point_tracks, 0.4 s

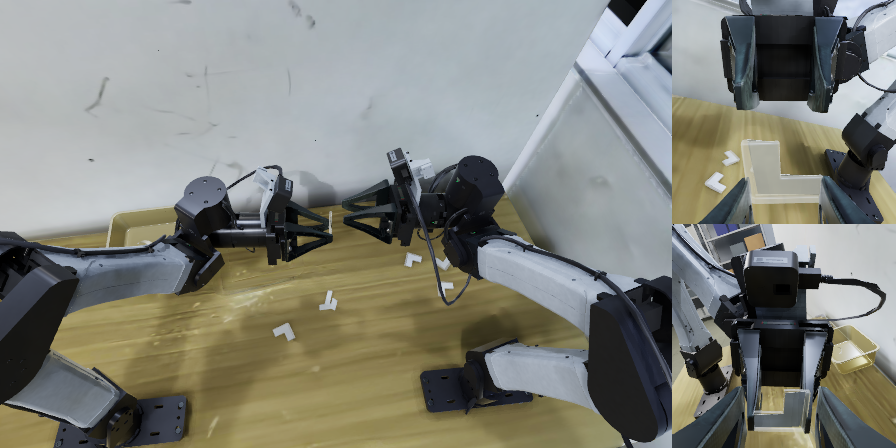R 25 -20 573, -100 1 -7, -6 -65 76, 37. L -21 10 595, 100 0 9, 7 62 -78, 34. Camera 729, 6 -54 -84
0: (425.7, 211.0, 0.582)
1: (353.4, 223.2, 0.551)
2: (350.0, 200.6, 0.594)
10: (249.5, 230.3, 0.585)
11: (324.2, 241.2, 0.574)
12: (322.9, 220.2, 0.616)

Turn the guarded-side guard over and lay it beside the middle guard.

0: (423.9, 213.2, 0.588)
1: (352.0, 224.5, 0.558)
2: (349.1, 202.8, 0.603)
10: (249.8, 230.3, 0.584)
11: (324.5, 241.0, 0.574)
12: (323.5, 221.4, 0.613)
